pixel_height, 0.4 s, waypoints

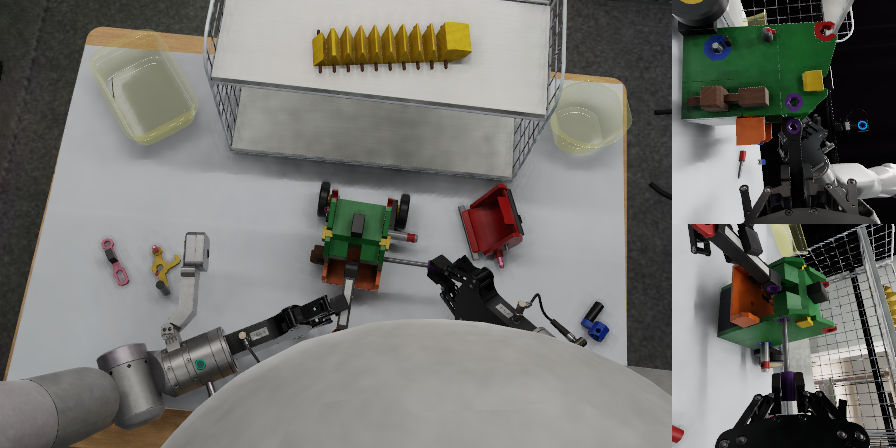R 126 929 253, -63 31 71, 8 -89 46, 12. L 1 935 212, 93 -2 37, 0 -100 -4, 11. Camera 1021, 0 95 32, 100 0 0

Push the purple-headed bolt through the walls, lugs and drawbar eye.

R441271092500500500488 L338301087500500500489
